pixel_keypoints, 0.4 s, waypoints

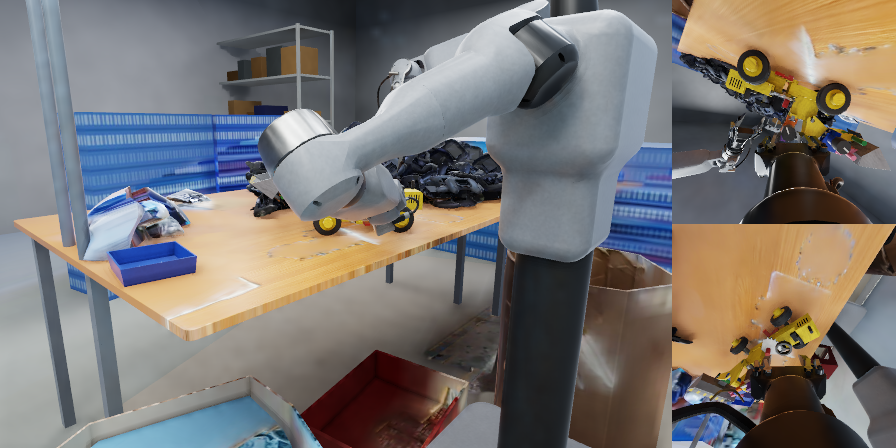R 143 -154 1222, -23 95 -22, 89 11 -45, 63. L 46 -116 1125, -13 -23 96, -92 39 -3, 36. Camera 295, 0 -97 -23

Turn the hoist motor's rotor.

R559361500536417501565419498 L526444499514434499521432499
